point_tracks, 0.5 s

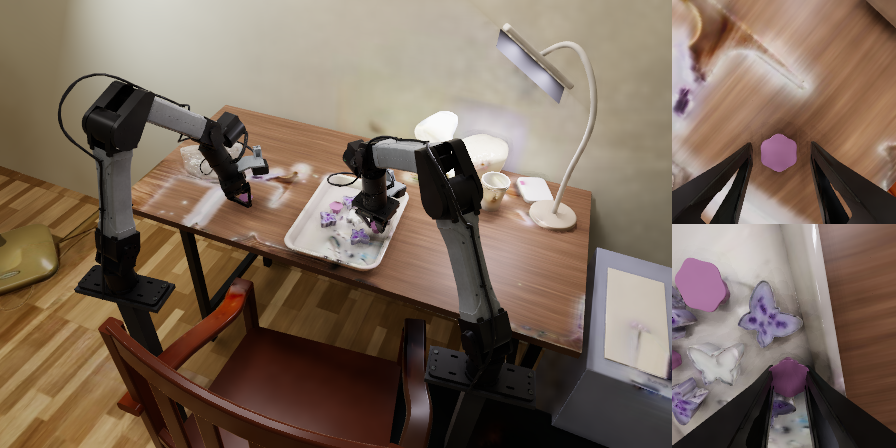R 103 4 1271, 10 65 76, 80 40 -44, 32. L -246 -76 1360, 34 63 70, 33 61 -72, 62. Camera 872, 2 -75 -66
0: (374.6, 192.8, 1.181)
1: (368.1, 221.5, 1.283)
2: (385.2, 229.6, 1.260)
10: (223.3, 164.5, 1.276)
11: (248.4, 204.8, 1.330)
12: (242.5, 187.6, 1.389)

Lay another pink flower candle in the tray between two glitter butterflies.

0: (373.9, 194.9, 1.185)
1: (369.0, 224.4, 1.285)
2: (382.8, 230.8, 1.266)
10: (223.9, 166.6, 1.281)
11: (248.6, 207.0, 1.335)
12: (243.0, 189.4, 1.394)
